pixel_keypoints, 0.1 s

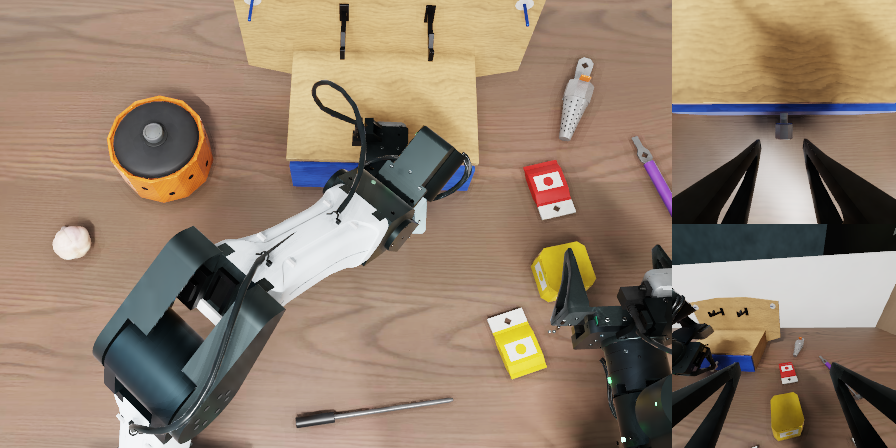R 293 37 751, -4 -91 42, 100 -3 2, 91. L 57 -36 917, 2 -16 99, 100 2 -2, 45. Camera 915, -2 -35 -94

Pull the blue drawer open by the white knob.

R800720500 L548477505571458504518456505
